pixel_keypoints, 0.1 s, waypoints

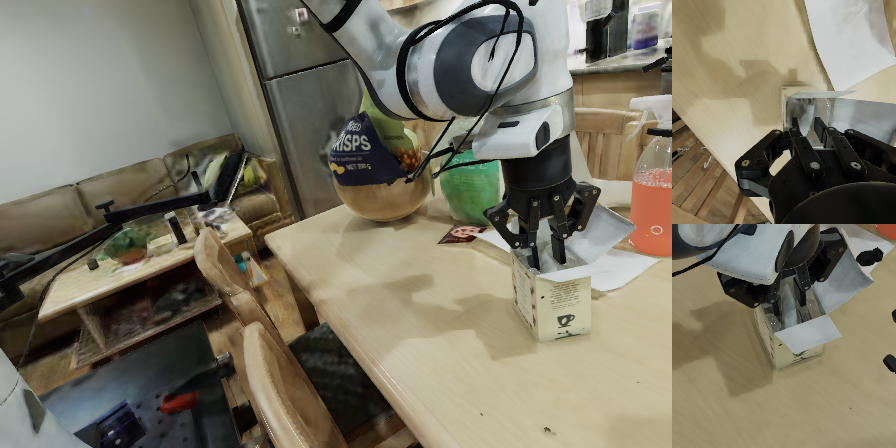R 280 44 518, 30 88 37, 95 -28 -12, 29. Camera 416, -23 -89 -39

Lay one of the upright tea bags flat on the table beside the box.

R702441509693569508730554509
